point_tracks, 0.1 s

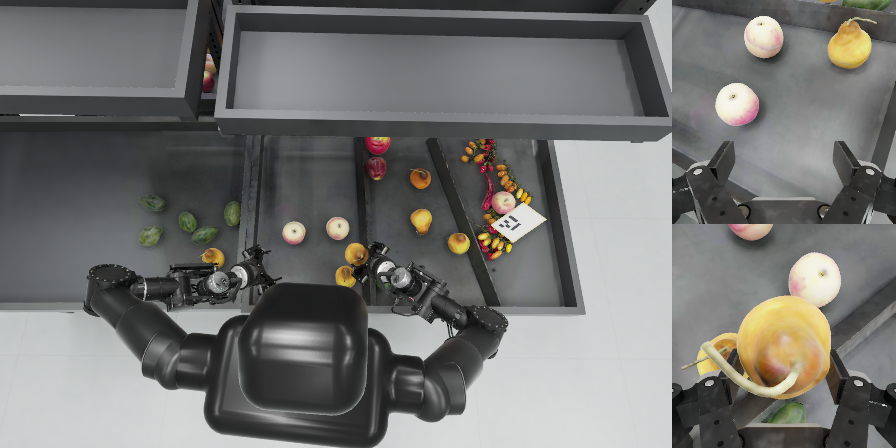R 78 108 1287, -42 -18 89, 58 -81 11, 67. L -194 130 1240, 47 -11 88, 39 91 -10, 87. Camera 1406, 2 -31 -95
0: (378.4, 267.2, 1.181)
1: (352.0, 267.8, 1.283)
2: (367.2, 246.1, 1.292)
10: (249.4, 273.6, 1.135)
11: (280.9, 280.9, 1.235)
12: (268.2, 249.7, 1.245)

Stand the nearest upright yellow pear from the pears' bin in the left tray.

0: (368.9, 266.4, 1.168)
1: (345.1, 265.3, 1.268)
2: (350.2, 252.0, 1.272)
10: (264.4, 270.1, 1.117)
11: (293.7, 281.7, 1.215)
12: (287.1, 247.8, 1.223)
